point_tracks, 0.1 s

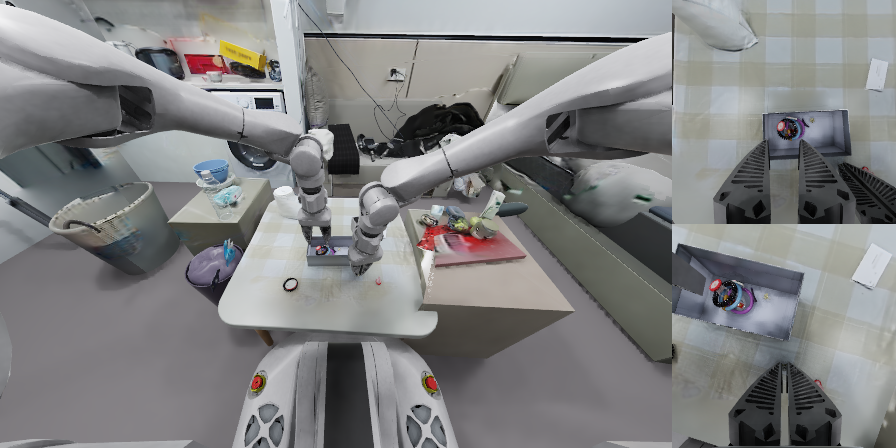R 82 173 676, -4 66 75, 97 -16 19, 8. L -65 61 689, 0 66 75, 100 3 -3, 54. Base. Camera 603, 0 -75 -66
0: (363.6, 254.1, 0.586)
1: (355.1, 273.0, 0.673)
2: (362.4, 271.4, 0.678)
10: (315.5, 218.2, 0.600)
11: (328.3, 241.0, 0.688)
12: (308.3, 240.4, 0.690)
base: (0.000, 0.000, 0.000)

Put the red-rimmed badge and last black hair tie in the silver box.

0: (364.8, 249.2, 0.566)
1: (356.3, 269.4, 0.653)
2: (362.8, 268.0, 0.657)
10: (310.1, 221.9, 0.578)
11: (323.9, 244.3, 0.669)
12: (303.1, 245.0, 0.667)
